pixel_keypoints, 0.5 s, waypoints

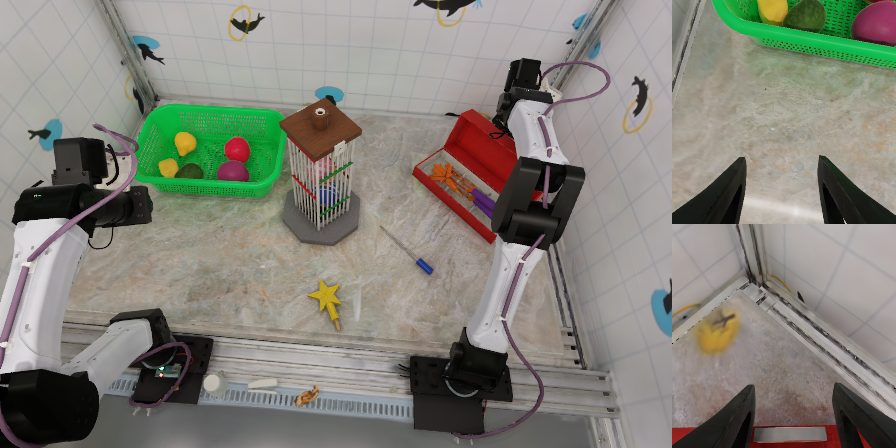R 458 -229 937, 54 1 84, 62 67 -40, 44. L -386 -34 747, -9 -4 99, 99 -10 9, 40. Camera 829, 2 -52 -85

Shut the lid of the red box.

R678345506675354504693372509 L273474500317472499290477500
